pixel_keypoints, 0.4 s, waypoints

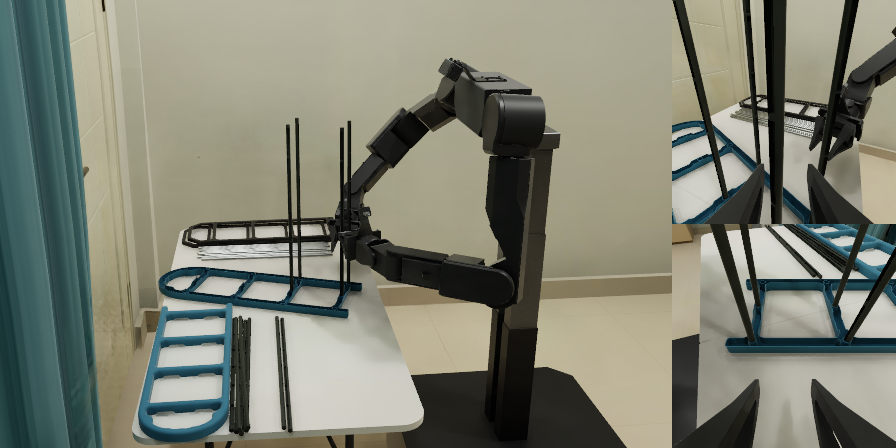R 12 74 2223, -21 72 -67, -97 -8 22, 40. L 28 30 2003, -50 -29 81, 86 -18 47, 32. Camera 917, 0 -94 -34

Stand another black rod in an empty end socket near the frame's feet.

R512494500513539500495536500 L542548469527526473507531471
